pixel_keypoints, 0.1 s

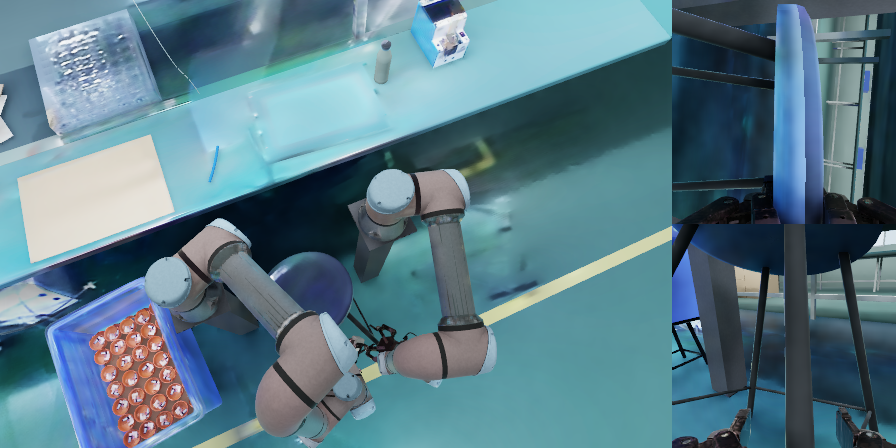R 118 433 1627, -81 -37 46, 54 -78 31, 70. L -38 335 1410, -39 -69 61, -21 -58 -79, 31. Camera 1962, 0 -32 -95

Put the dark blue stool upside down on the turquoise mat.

R556687502527671505534655497 L503693502488646510490648492
